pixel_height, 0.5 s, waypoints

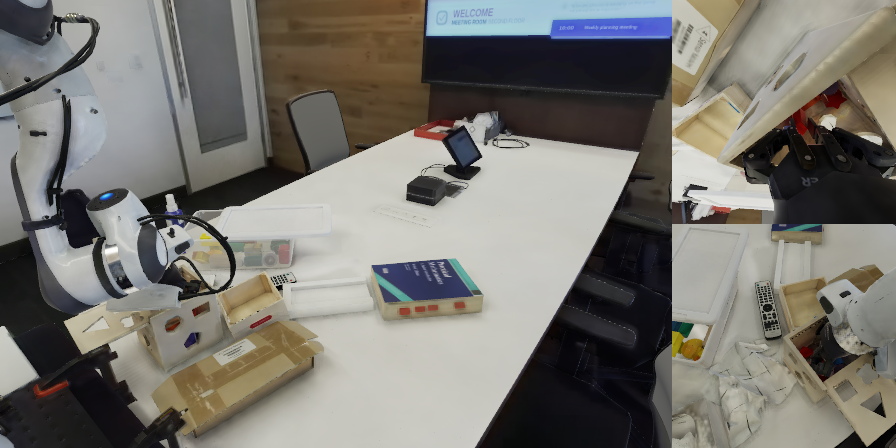R -363 578 732, 8 94 32, -100 7 3, 28. Camera 643, -1 45 89, 100 3 0

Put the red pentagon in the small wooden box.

R166255218500497499472
